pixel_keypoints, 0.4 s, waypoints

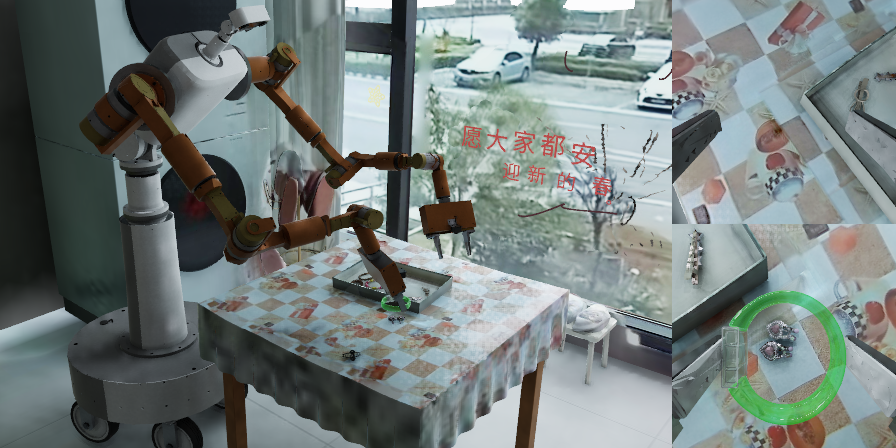R 159 201 1833, 39 81 44, 34 32 -89, 71. L 352 86 2058, 17 97 -18, -95 11 -30, 84. Camera 881, 0 -94 -34

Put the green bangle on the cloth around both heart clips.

R545560506555603504567622508 L610485500603546501632540499
